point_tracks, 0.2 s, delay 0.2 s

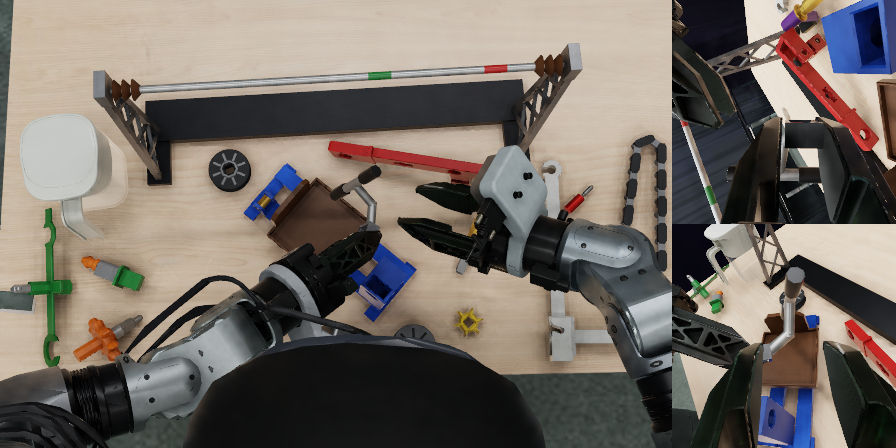R 75 -14 677, -85 -28 45, 49 -73 48, 32. L 27 16 705, 68 -47 57, -51 25 82, 18. Camera 821, 0 -18 -98
0: (550.1, 248.1, 0.623)
1: (406.4, 229.8, 0.664)
2: (431.9, 188.2, 0.689)
10: (271.0, 309.6, 0.638)
11: (353.9, 246.2, 0.721)
12: (376.0, 236.7, 0.690)

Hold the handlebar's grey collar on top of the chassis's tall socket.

0: (534.2, 236.7, 0.628)
1: (391.5, 218.5, 0.665)
2: (416.4, 177.7, 0.691)
10: (270.2, 307.6, 0.636)
11: (358.1, 240.5, 0.712)
12: (369.7, 235.6, 0.695)
